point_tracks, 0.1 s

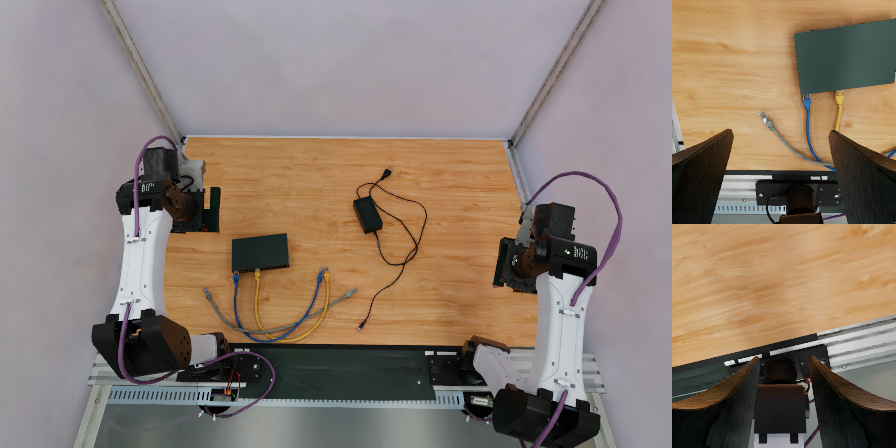R 376 131 811, 11 18 98, 96 22 -15, 39. L -320 8 863, 1 7 100, 100 1 -1, 77. Camera 963, 0 -51 -86
0: (528.1, 281.7, 0.694)
1: (492.4, 279.8, 0.816)
2: (520.0, 286.5, 0.807)
10: (177.8, 223.8, 0.743)
11: (220.7, 227.4, 0.863)
12: (179.4, 227.1, 0.863)

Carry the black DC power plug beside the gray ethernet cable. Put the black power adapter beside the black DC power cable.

0: (535.5, 277.5, 0.691)
1: (497.1, 273.4, 0.813)
2: (525.1, 278.3, 0.807)
10: (177.8, 223.9, 0.743)
11: (220.6, 227.4, 0.863)
12: (179.5, 227.1, 0.863)
